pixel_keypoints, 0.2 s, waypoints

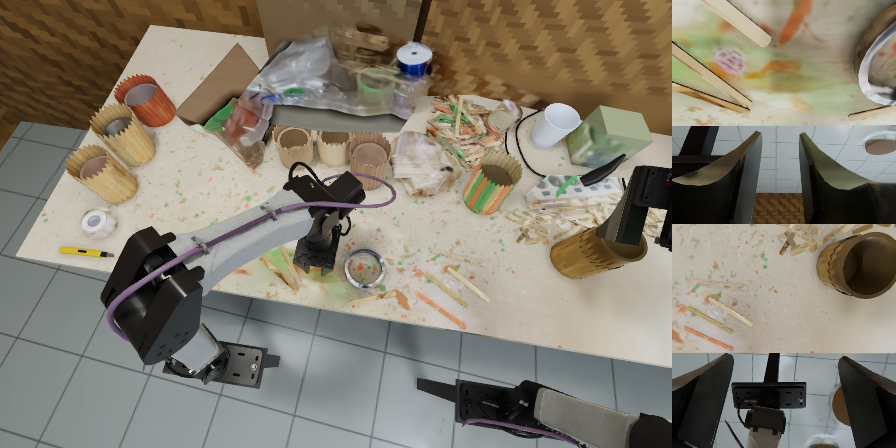R 443 14 469, 9 -11 99, 98 16 -8, 87. L -44 97 697, 0 40 92, 98 18 -8, 30. Camera 747, 0 -39 -92

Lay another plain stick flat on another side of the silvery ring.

R876537500 L466532512483558514458560507
